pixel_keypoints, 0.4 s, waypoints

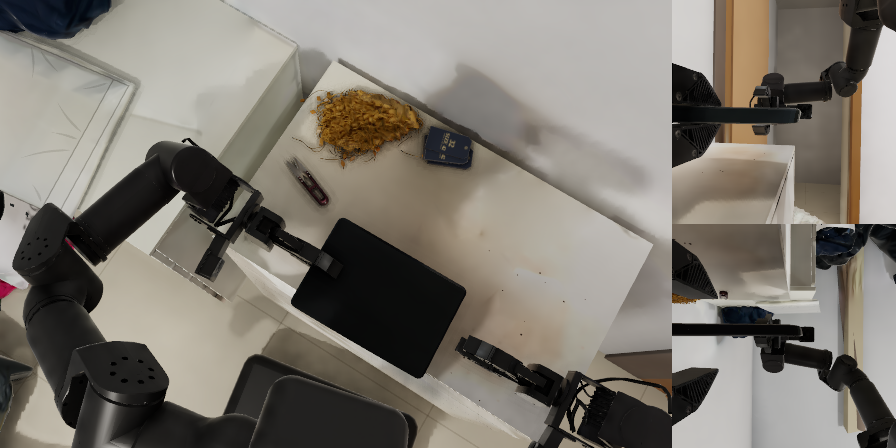R 215 200 1070, -87 -49 11, 0 -22 -97, 63. L -6 78 1102, 86 50 -11, -1 23 97, 14. Camera 1200, 0 -23 -97

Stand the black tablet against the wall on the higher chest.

R665711508598660502605654514 L438515500497569494497566506
